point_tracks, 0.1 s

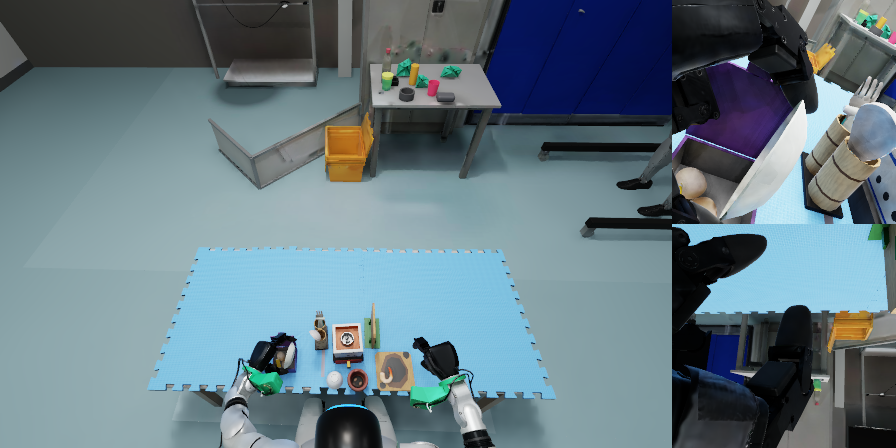R 249 384 965, -23 20 95, -44 -89 8, 39, tips -3 58 135, -5 106 133, -43 38 56. L -147 424 1055, 71 27 65, -24 96 -14, 85, tips 4 -35 135, 1 -132 137, -38 -38 67. Camera 1182, -3 -64 -77
0: (442.1, 361.9, 0.851)
1: (424.8, 363.1, 0.962)
2: (415.5, 344.6, 0.967)
3: (-0.003, 0.058, 0.135)
4: (-0.005, 0.106, 0.133)
5: (-0.043, 0.038, 0.056)
10: (258.3, 354.9, 0.977)
11: (286.2, 371.8, 1.048)
12: (294.5, 338.6, 1.062)
13: (0.004, -0.035, 0.135)
14: (0.001, -0.132, 0.137)
15: (-0.038, -0.038, 0.067)

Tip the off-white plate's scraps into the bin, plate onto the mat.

0: (442.1, 361.9, 0.851)
1: (425.2, 364.0, 0.962)
2: (415.0, 343.7, 0.967)
3: (-0.003, 0.059, 0.135)
4: (-0.005, 0.105, 0.133)
10: (260.5, 352.9, 0.979)
11: (288.0, 363.9, 1.056)
12: (294.1, 345.2, 1.064)
